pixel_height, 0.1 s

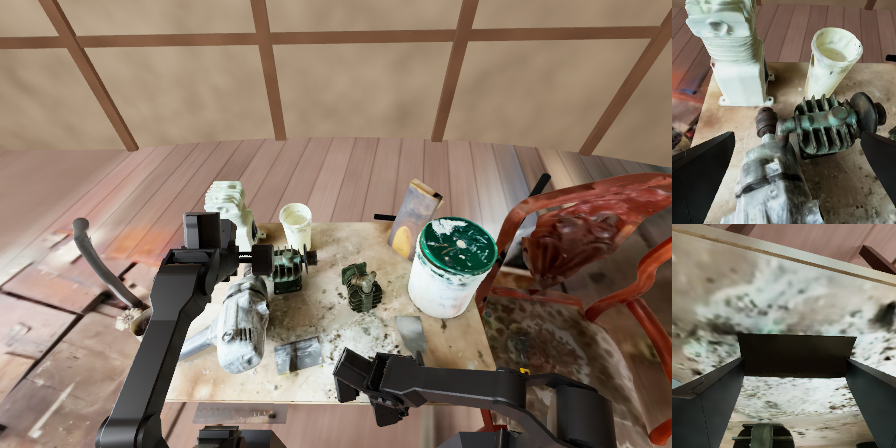R 72 804 253, -7 90 43, -98 2 -20, 65. L -228 555 429, 1 67 74, 100 -1 -1, 86. Camera 829, -1 73 68, 100 2 0

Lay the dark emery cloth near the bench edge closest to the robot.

R372373020500500500490 L239254274500500500500
